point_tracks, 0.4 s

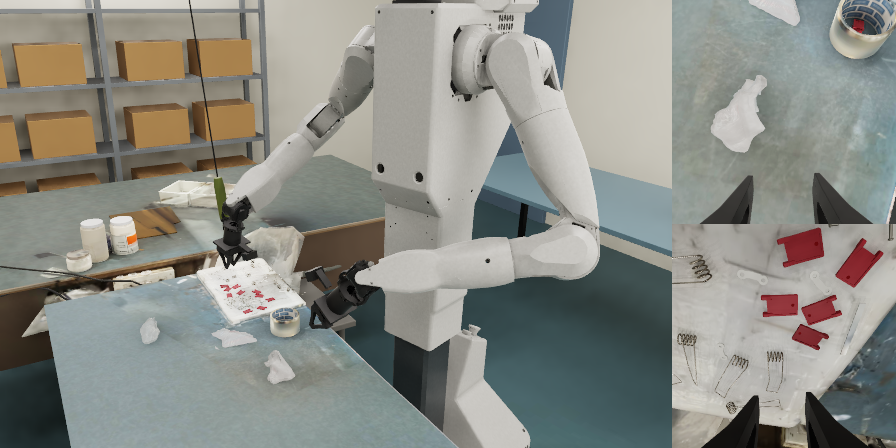R -349 131 1942, -17 84 51, -68 28 -68, 27. L -45 239 1452, -52 56 65, 64 -26 73, 34. Base. Head -55 55. Camera 882, 0 -94 -34
0: (232.6, 233.3, 1.881)
1: (235.4, 261.5, 1.959)
2: (224.0, 266.1, 1.926)
10: (343.4, 298.0, 1.374)
11: (325.0, 317.0, 1.472)
12: (310.4, 325.4, 1.433)
base: (0.000, 0.000, 0.000)
head: (-0.960, 0.967)

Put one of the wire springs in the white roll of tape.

0: (231.8, 235.8, 1.904)
1: (234.5, 262.7, 1.984)
2: (223.0, 267.7, 1.951)
10: (343.4, 297.9, 1.374)
11: (325.0, 317.0, 1.472)
12: (310.4, 325.4, 1.433)
